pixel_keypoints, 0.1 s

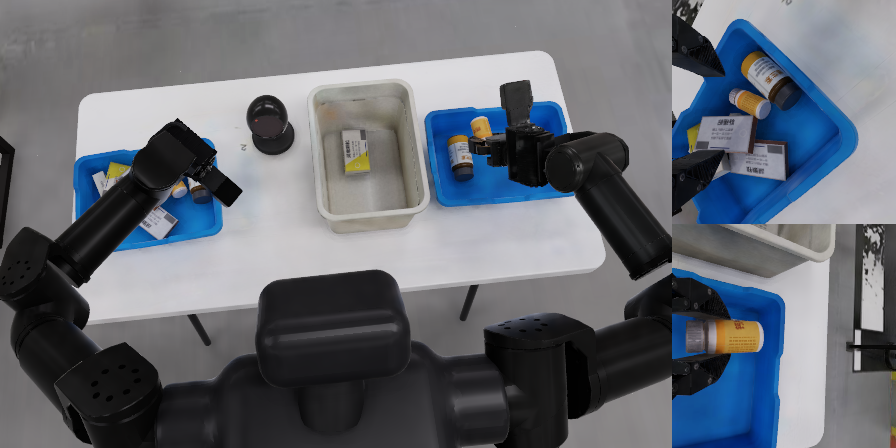R 311 -174 1261, -11 -25 96, 98 -16 7, 36. L -346 -103 1283, -34 14 93, -58 75 -32, 76. Camera 1296, -2 -35 -94

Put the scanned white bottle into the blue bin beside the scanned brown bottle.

R677409544653398542662397539 L339414531312457519339415526
